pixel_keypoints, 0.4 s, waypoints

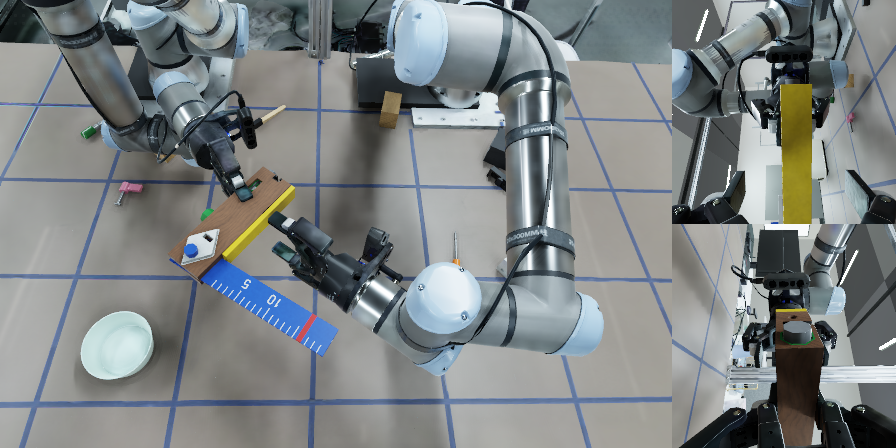R -150 -40 687, 55 73 -41, 6 -53 -85, 31. L -100 12 656, -81 -52 26, -7 52 85, 88. Camera 803, 5 -51 -86

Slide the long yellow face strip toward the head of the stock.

R380394500411469481410459520 L505559426441519431437463428
